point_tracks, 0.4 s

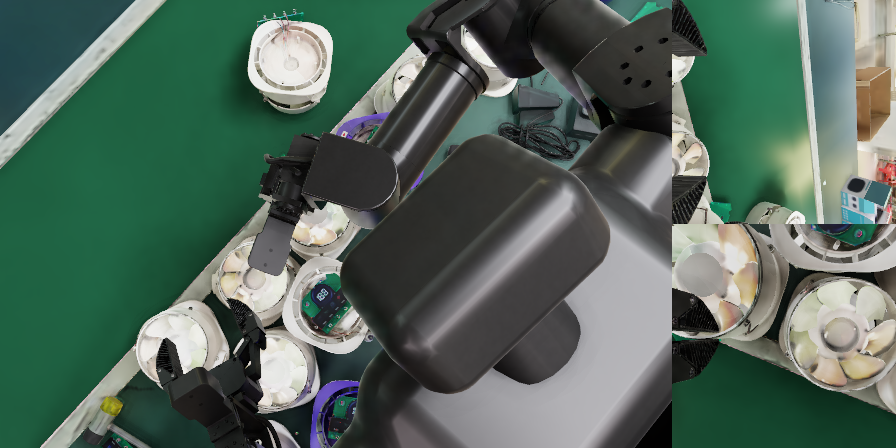R -83 -38 1073, -17 9 98, -93 -35 -12, 6. L -196 136 967, -39 -65 65, 85 -53 -1, 99. Camera 1187, 0 -15 -99
0: (291.2, 189.1, 0.955)
1: (291.2, 202.9, 1.075)
2: (276.0, 197.2, 1.072)
10: (223.2, 386.0, 0.889)
11: (234.8, 297.0, 0.967)
12: (164.3, 340.6, 0.968)

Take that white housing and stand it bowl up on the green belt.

0: (258.8, 160.5, 0.918)
1: (260.3, 176.8, 1.037)
2: (248.0, 172.1, 1.035)
10: (213.2, 392.1, 0.887)
11: (241.3, 303.0, 0.950)
12: (176.8, 322.4, 0.965)
